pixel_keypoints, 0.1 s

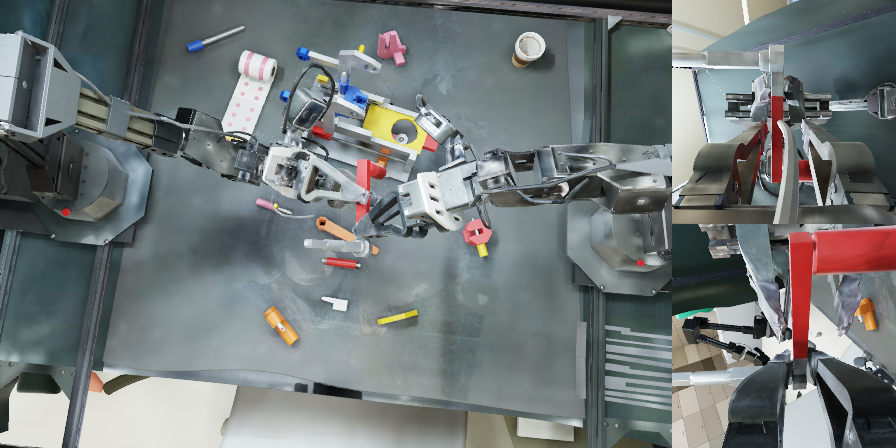R 34 9 639, -86 25 44, 47 10 88, 11. L 38 -33 648, 85 24 -46, 46 8 89, 29. Camera 919, 1 -19 -98

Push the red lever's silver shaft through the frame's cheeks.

R621472491522511496529513481 L448436492534469487519462493
